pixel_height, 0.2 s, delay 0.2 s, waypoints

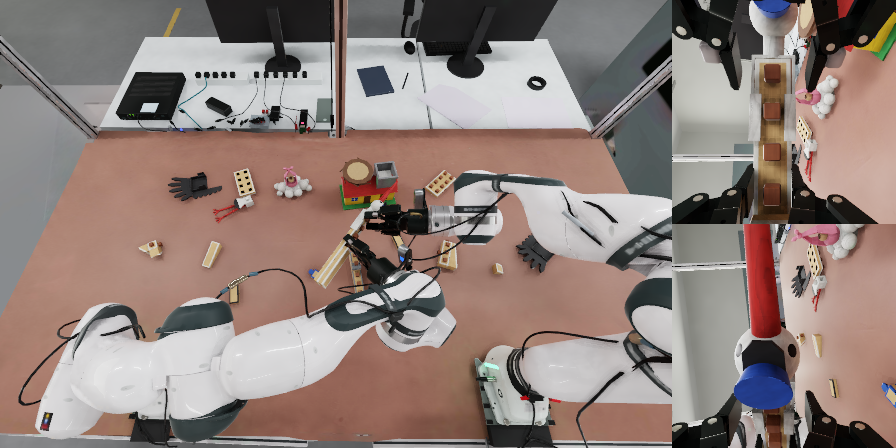R 90 780 396, -98 18 11, 17 98 -11, 57. L 34 783 329, -60 25 76, 23 96 -14, 32. Camera 1046, -1 90 44, 100 1 0

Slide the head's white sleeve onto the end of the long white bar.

R381223276500500502501 L326275205476467450468
